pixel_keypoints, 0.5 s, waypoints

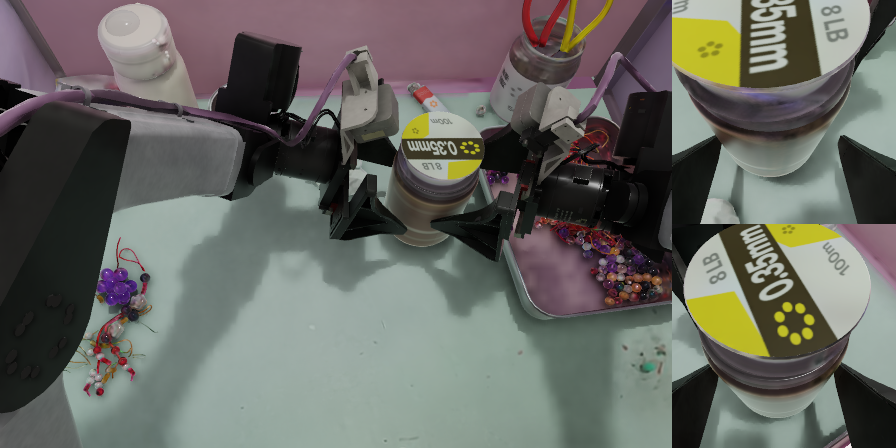R 129 -38 562, -91 -23 35, 37 -83 42, 87. L 69 -37 576, 96 17 23, -4 87 -50, 87. Camera 562, 3 -45 -89

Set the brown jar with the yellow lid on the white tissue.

R730487504601512502629395509 L463408496568503496565379496
